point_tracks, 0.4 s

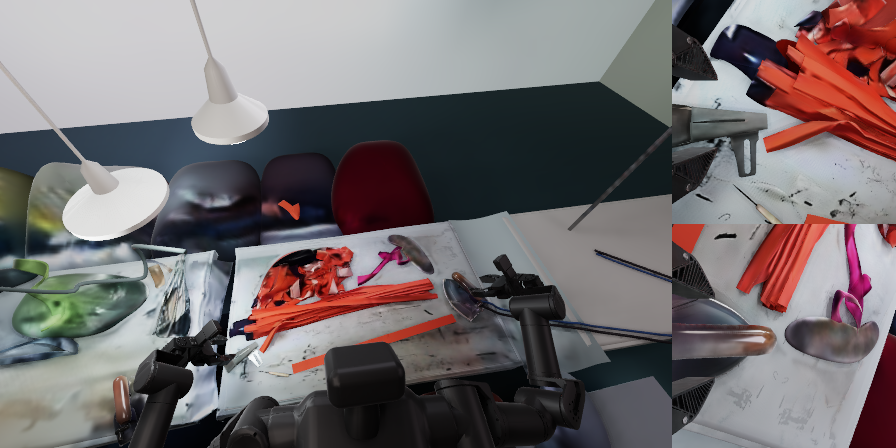R 567 243 1161, -35 14 93, 79 -49 37, 72. L -395 459 1058, 38 32 87, 61 62 -50, 63. Camera 1209, -1 -62 -78
0: (502.7, 285.8, 1.049)
1: (469.4, 290.6, 1.144)
2: (483.3, 277.8, 1.178)
10: (203.3, 350.8, 0.953)
11: (233.6, 358.5, 1.037)
12: (224.0, 339.7, 1.078)

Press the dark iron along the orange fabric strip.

0: (496.1, 290.8, 1.087)
1: (464.3, 295.1, 1.181)
2: (478.0, 282.5, 1.215)
10: (203.3, 350.8, 0.953)
11: (233.6, 358.6, 1.037)
12: (223.9, 339.6, 1.078)
